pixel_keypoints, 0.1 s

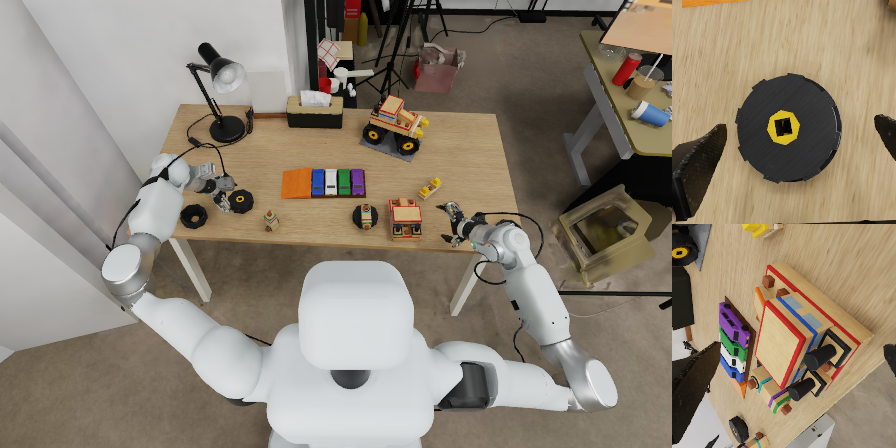R 331 -10 1265, -39 -18 90, 25 92 29, 100. L -346 -91 1378, 39 20 90, 16 95 -28, 89. Camera 1177, -1 -55 -84

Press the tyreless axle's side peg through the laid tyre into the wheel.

R640499501613468516627524500 L384451483403485492408443480
